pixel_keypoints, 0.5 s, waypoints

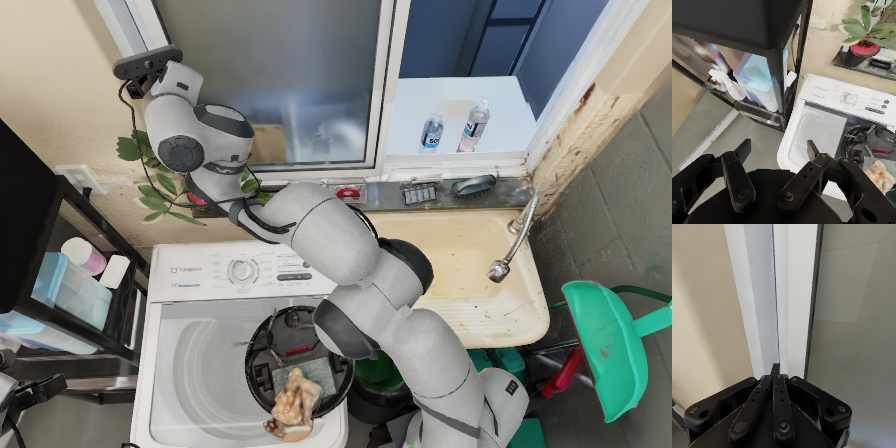R -390 -333 906, -41 -64 66, 91 -36 21, 0. L -548 299 766, -16 6 99, 93 -31 17, 88. Camera 1406, 0 -48 -88

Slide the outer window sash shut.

R325306498313272498319270497 L162779498238721495178753505
